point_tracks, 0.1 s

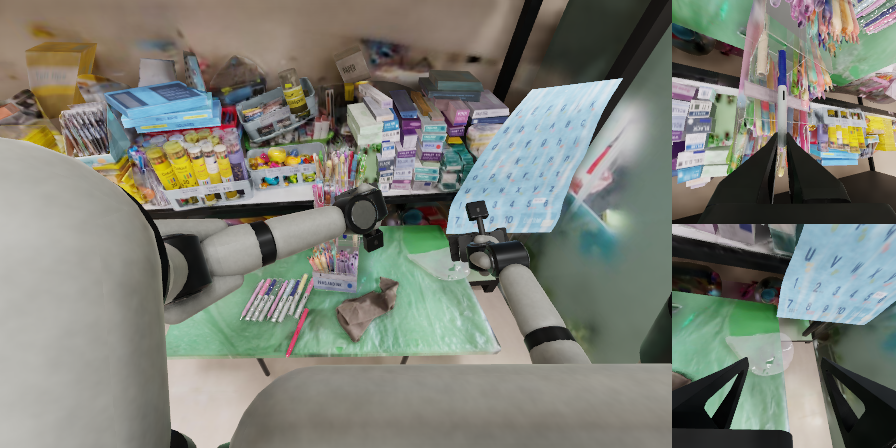R 365 47 800, 17 -8 98, 97 -16 -18, 90. L 25 -49 730, -33 -3 94, -89 35 -30, 10. Base. Camera 781, -2 -70 -71
0: (486.4, 248.6, 0.682)
1: (450.5, 244.6, 0.810)
2: (493.3, 238.4, 0.790)
10: (367.2, 202.5, 0.616)
11: (340.8, 206.2, 0.725)
12: (351.7, 202.2, 0.734)
base: (0.000, 0.000, 0.000)

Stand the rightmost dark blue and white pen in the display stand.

10: (365.8, 210.3, 0.634)
11: (341.0, 212.6, 0.744)
12: (350.1, 209.1, 0.751)
